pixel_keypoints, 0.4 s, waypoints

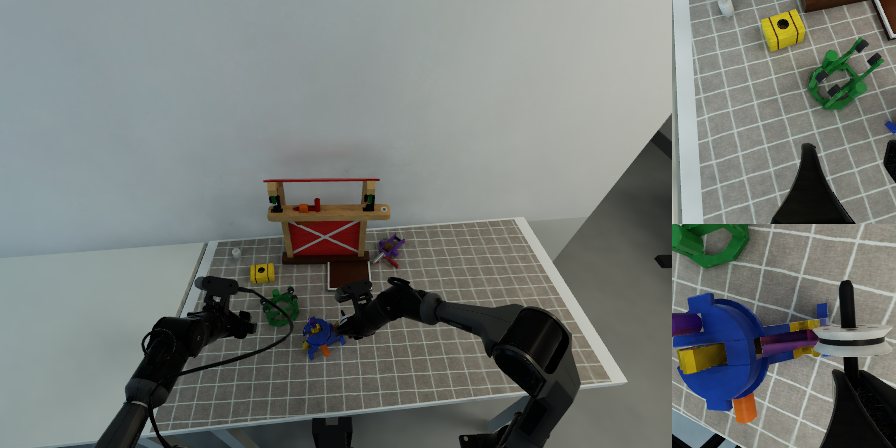R 41 269 855, -31 52 79, 89 -14 44, 7. L -227 213 774, 11 16 98, 98 13 -13, 51. Camera 889, 0 -67 -75

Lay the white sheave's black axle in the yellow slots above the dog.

R531641496510666498517662495 L375653503413647503386641502
